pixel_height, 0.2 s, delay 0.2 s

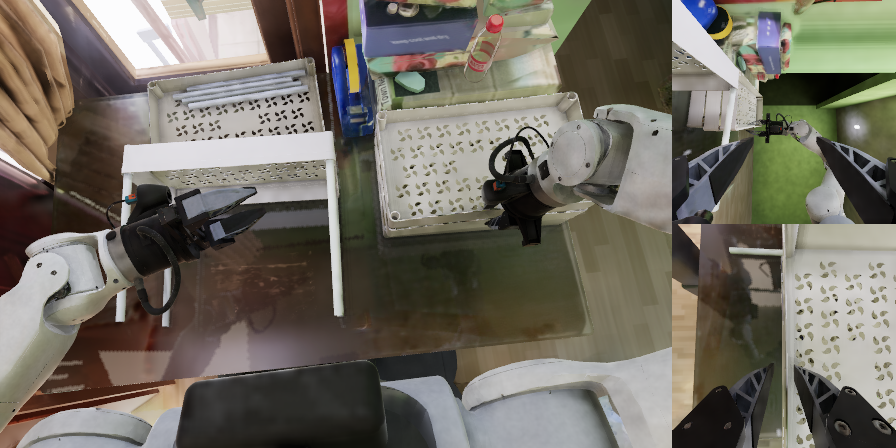R 235 753 221, -26 97 -1, -9 -1 100, 23. L -133 578 182, 92 0 39, 0 -100 -1, 79. Camera 892, -4 96 26, 100 4 0

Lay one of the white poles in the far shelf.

R496212151500500500501 L252207315500500500501
